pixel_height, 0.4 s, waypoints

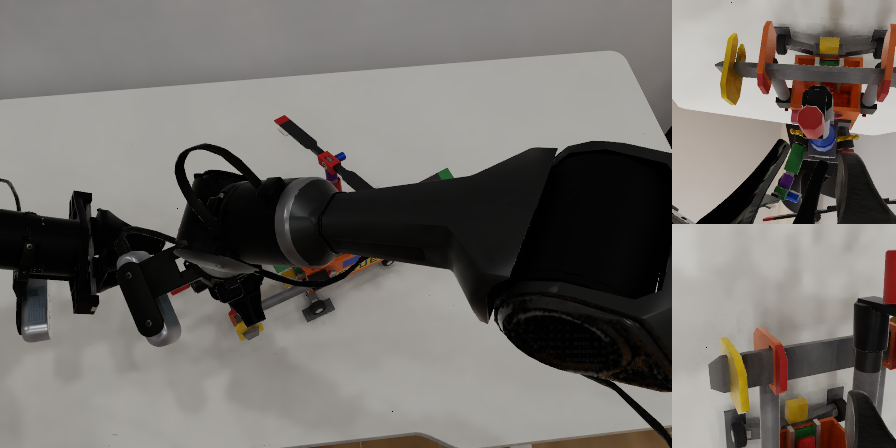R -119 577 293, -16 94 32, -42 -35 83, 22. L -200 575 302, 81 55 18, -29 12 95, 24. Camera 718, 0 86 51, 100 0 0

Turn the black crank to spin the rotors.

R226268139500500500501 L144281138493486490499
